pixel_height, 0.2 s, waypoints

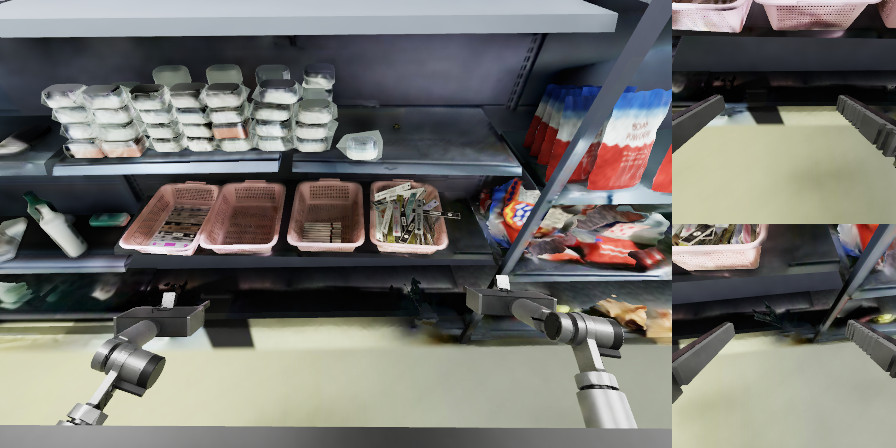R 393 726 483, 6 70 71, 100 0 -8, 92. L -396 746 455, -2 68 73, 100 1 1, 92. Base. Camera 871, 0 70 71, 100 0 0

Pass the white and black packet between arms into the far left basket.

R485290144500500500500 L188304125 B509502500
